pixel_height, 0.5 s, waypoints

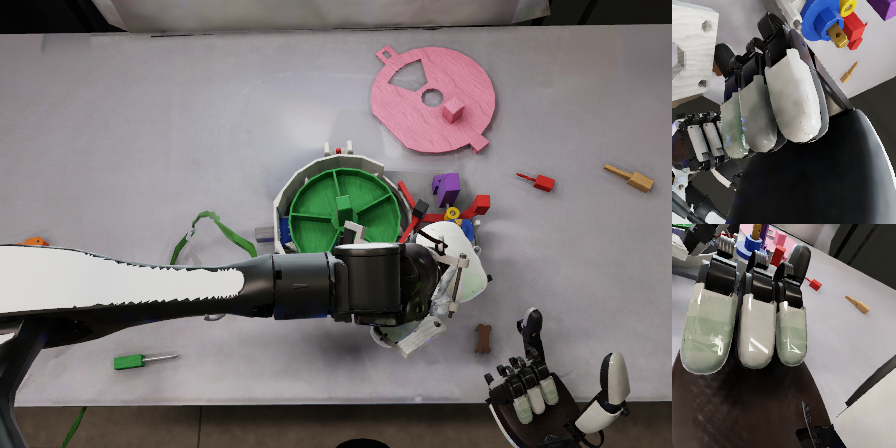R 236 699 104, 32 -48 81, 63 -53 -57, 82, tips 29 125 74, 33 19 84, 25 72 2, 41 69 -11, 56 66 -23. L 64 754 144, -4 82 -56, 75 40 53, 70, tips 25 -121 76, 30 -29 85, 11 -76 7, 25 -76 -5, 41 -76 -18. Camera 856, -3 94 33, 100 3 0

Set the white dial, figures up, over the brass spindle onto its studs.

R546338155500501500506t500500500i500500500 L429278154458502503457t500500500
